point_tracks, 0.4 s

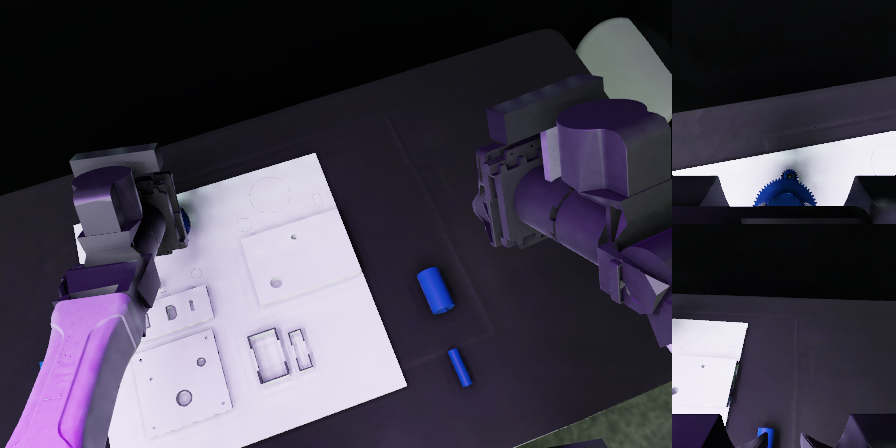R 168 -20 594, -31 -36 88, 92 -36 17, 28. L -240 -1 765, -11 -44 89, 99 -14 5, 30. Camera 761, -1 -42 -91
0: (567.8, 249.6, 0.488)
1: (472.8, 213.3, 0.590)
2: (511.5, 197.3, 0.598)
10: (146.1, 267.3, 0.658)
11: (180.8, 220.6, 0.766)
12: (144.8, 225.7, 0.764)

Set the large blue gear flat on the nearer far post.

0: (567.8, 249.7, 0.488)
1: (472.8, 213.3, 0.590)
2: (511.5, 197.2, 0.598)
10: (147.9, 269.1, 0.662)
11: (171.6, 224.2, 0.770)
12: (157.2, 226.3, 0.769)
